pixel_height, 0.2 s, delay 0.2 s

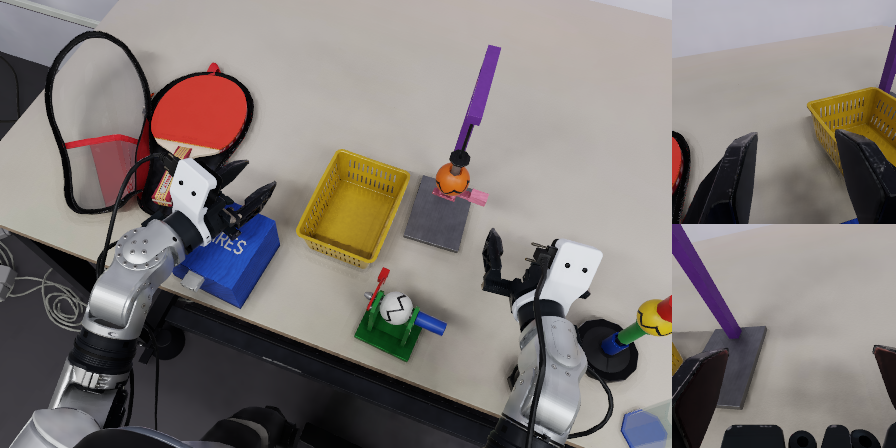R 240 605 300, 9 28 95, 96 23 -16, 85. L -102 565 375, 65 12 75, 75 4 -66, 45. Camera 687, 0 88 48, 100 0 0

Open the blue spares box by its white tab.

L212206132508493496499
